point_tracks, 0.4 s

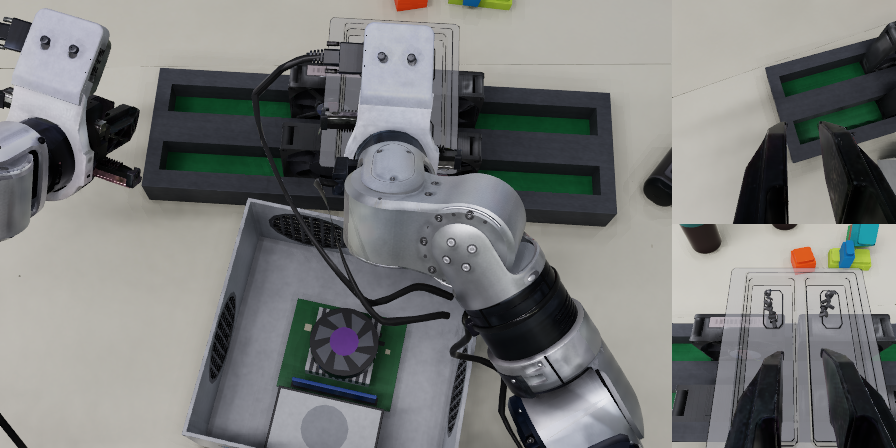R 45 -101 662, 5 -54 84, 100 5 -3, 22. L -170 -88 639, 26 -39 88, 94 33 -13, 17. Camera 721, 0 -34 -94
0: (393.2, 171.4, 0.561)
1: (366.4, 98.1, 0.663)
2: (418.0, 100.5, 0.661)
10: (26.5, 161.7, 0.533)
11: (139.1, 118.8, 0.637)
12: (96.2, 104.1, 0.641)

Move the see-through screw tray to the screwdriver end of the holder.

0: (392.6, 170.8, 0.560)
1: (367.2, 96.9, 0.662)
2: (417.7, 99.3, 0.660)
10: (22.9, 161.3, 0.532)
11: (136.5, 117.4, 0.635)
12: (92.4, 102.7, 0.640)
